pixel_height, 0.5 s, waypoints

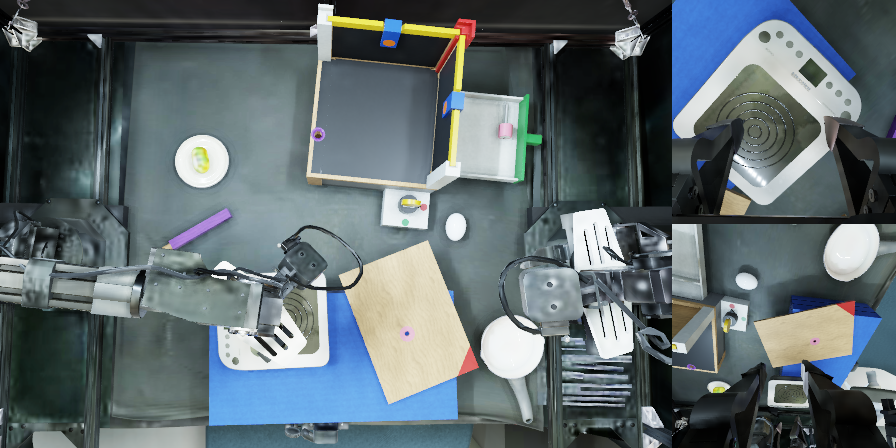R 261 551 -30, -31 95 -5, 14 -1 -99, 32. L -109 660 -95, -12 97 -19, -72 5 69, 63. Camera 848, 2 100 8, 100 -2 0

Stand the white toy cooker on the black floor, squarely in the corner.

R533281297 L259282162437534488501
